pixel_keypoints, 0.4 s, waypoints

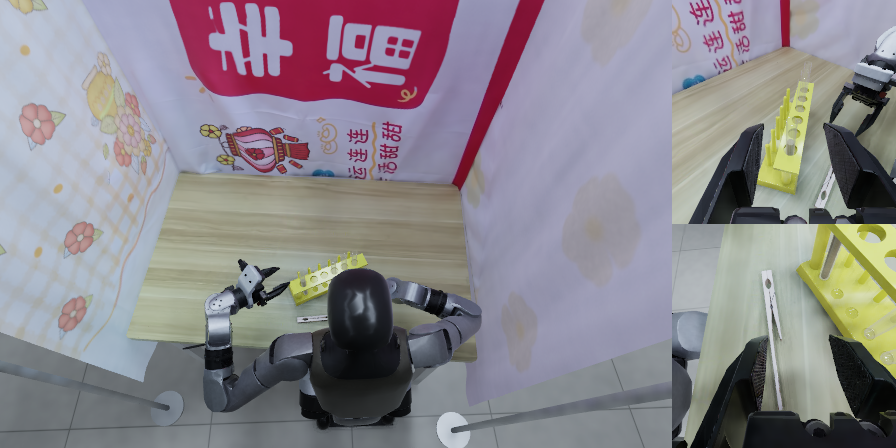R 20 219 1096, -75 29 59, 7 -86 51, 44. L -136 132 989, 76 -35 55, 61 67 -42, 44. Camera 1137, -1 -50 -87

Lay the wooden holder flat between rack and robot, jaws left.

R542605496505635493507597496 L403611500454594499438563502
